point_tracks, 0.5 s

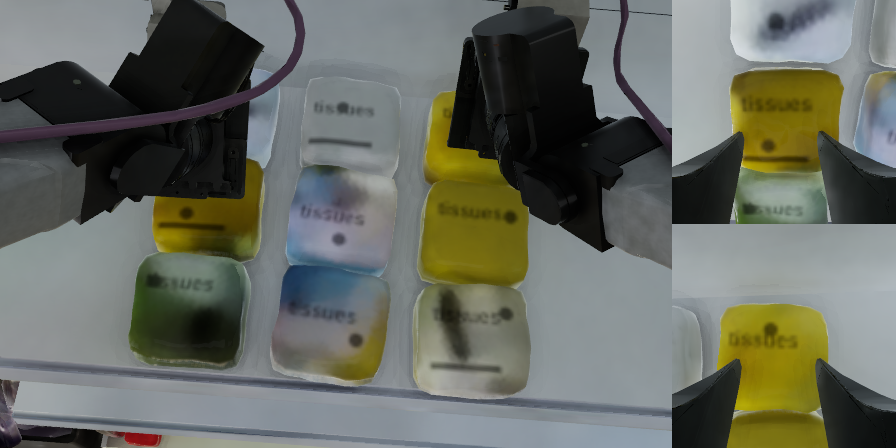R 159 -111 702, 7 -49 87, 99 11 -2, 55. L -131 -53 663, -2 -19 98, 100 6 3, 55. Camera 705, 4 -39 -92
0: (514.9, 162.5, 0.598)
1: (458.9, 108.0, 0.703)
2: (535.1, 116.1, 0.702)
10: (167.9, 185.9, 0.545)
11: (236.0, 170.2, 0.664)
12: (155.0, 164.9, 0.662)

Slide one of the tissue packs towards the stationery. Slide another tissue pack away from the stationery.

0: (502.5, 171.1, 0.616)
1: (449.9, 116.2, 0.721)
2: (524.2, 124.5, 0.719)
10: (176.3, 200.2, 0.563)
11: (242.0, 183.3, 0.682)
12: (163.2, 178.0, 0.680)
